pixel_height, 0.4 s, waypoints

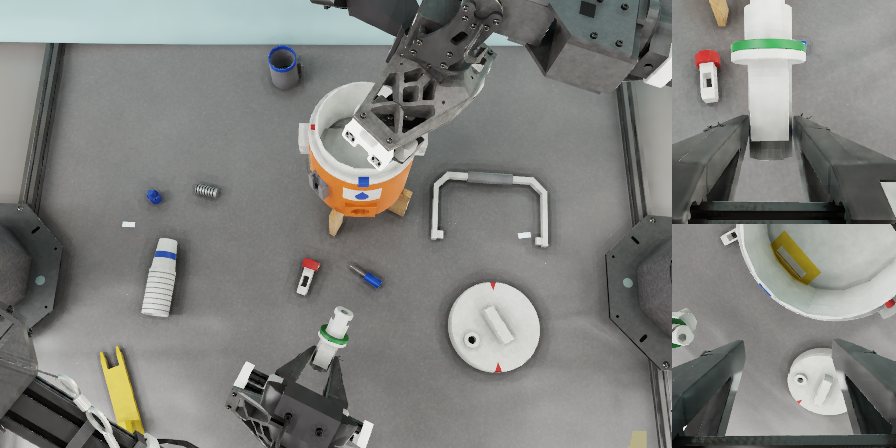R 59 541 243, -22 97 -11, 67 23 70, 45. L -16 709 43, 31 53 79, 90 10 -43, 23. Camera 810, 0 96 28, 100 0 0

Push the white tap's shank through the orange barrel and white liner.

R409082259508532473501 L343323097471476501477
